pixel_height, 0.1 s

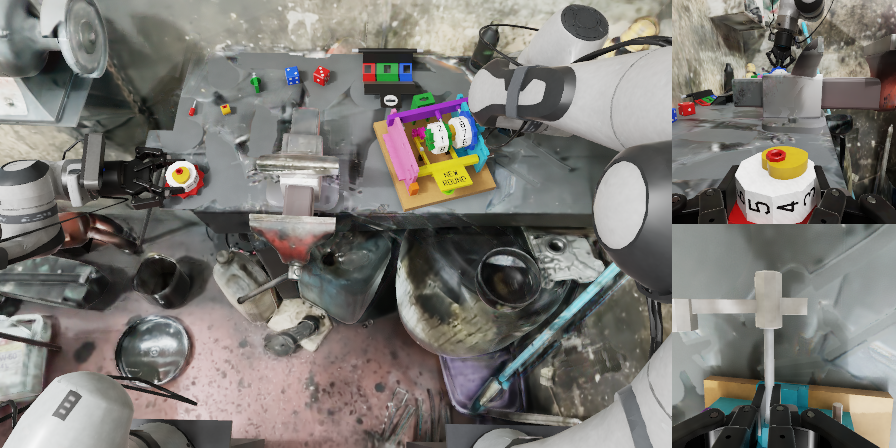R 339 836 590, -3 98 20, 26 20 -94, 8. L -326 894 491, 99 9 9, 9 1 -100, 63. Camera 922, 1 92 39, 100 -1 0

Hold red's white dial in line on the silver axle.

R493123086500500500492 L177170058500500501459
